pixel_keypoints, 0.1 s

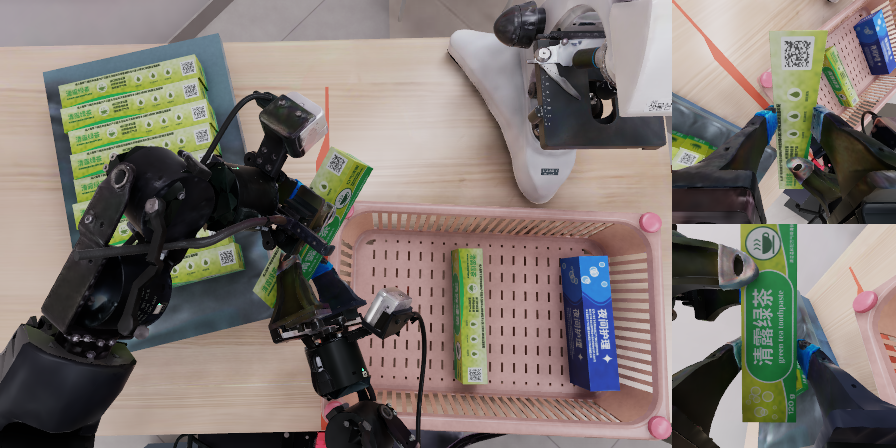R -39 36 533, -34 -90 27, 50 7 86, 41. L -21 -19 506, 54 1 84, 71 53 -46, 28. Camera 714, 0 -13 -99

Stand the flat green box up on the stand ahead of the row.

R502701499461547533471547466 L403467506488483518475468493
